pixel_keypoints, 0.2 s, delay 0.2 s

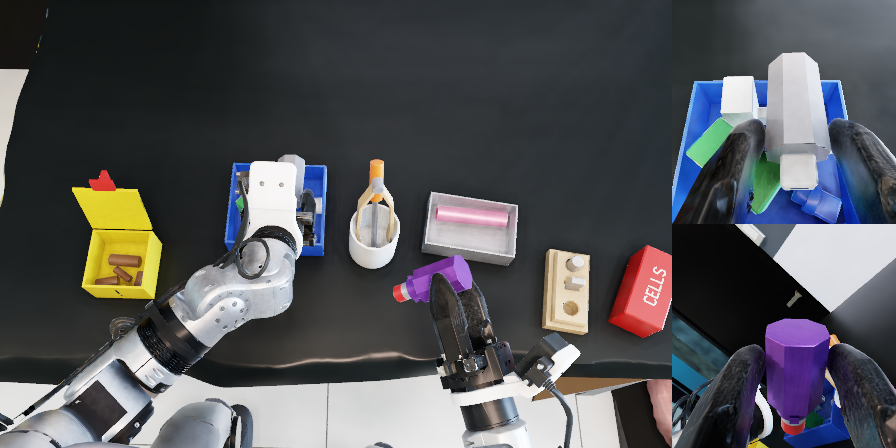R 110 59 576, -25 -95 19, 58 1 82, 33. L -59 -34 734, 7 -53 85, 100 5 -5, 33. Camera 740, 0 -38 -92

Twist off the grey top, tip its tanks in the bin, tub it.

R652780500606594508624590493 L442550511483467507432461507
